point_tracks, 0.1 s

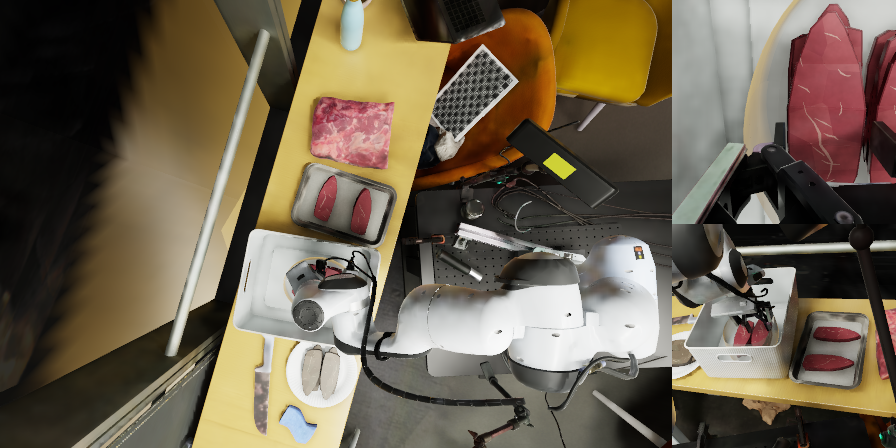R -49 163 1102, 3 -9 100, -17 98 9, 64. Camera 1175, 0 -3 -100
0: (316.6, 287.3, 0.982)
1: (322.2, 263.8, 1.098)
2: (317.6, 290.2, 1.106)

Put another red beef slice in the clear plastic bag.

0: (317.2, 288.9, 0.967)
1: (322.9, 264.2, 1.083)
2: (318.0, 292.4, 1.091)
